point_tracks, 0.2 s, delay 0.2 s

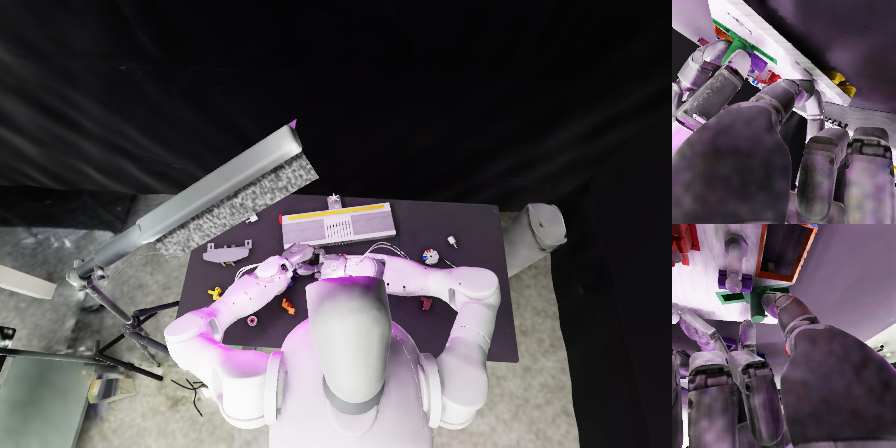R -28 200 1295, -14 34 93, 87 50 -5, 23, tips -43 -79 197, -42 -109 197, -26 -79 97, -5 -80 91, 14 -85 82. L -42 143 1331, 68 37 64, 13 -91 38, 0, tips -34 99 184, -37 105 187, -22 83 95, -3 85 90, 15 90 78. Camera 1301, -1 -40 -91
0: (332.7, 272.7, 1.183)
1: (323.0, 277.0, 1.296)
2: (333.5, 283.1, 1.294)
3: (-0.043, -0.079, 0.197)
4: (-0.042, -0.109, 0.197)
5: (-0.026, -0.079, 0.097)
6: (-0.005, -0.080, 0.091)
7: (0.014, -0.085, 0.082)
10: (300.4, 252.6, 1.255)
11: (325.0, 260.4, 1.335)
12: (324.3, 265.6, 1.327)
13: (-0.034, 0.099, 0.184)
14: (-0.037, 0.105, 0.187)
15: (-0.022, 0.083, 0.095)
16: (-0.003, 0.085, 0.090)
17: (0.015, 0.090, 0.078)

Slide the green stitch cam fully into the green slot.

0: (332.2, 271.1, 1.186)
1: (322.4, 275.5, 1.299)
2: (333.1, 281.7, 1.296)
3: (-0.043, -0.080, 0.197)
10: (300.6, 253.0, 1.256)
11: (325.1, 261.1, 1.336)
12: (324.3, 266.3, 1.328)
13: (-0.035, 0.098, 0.185)
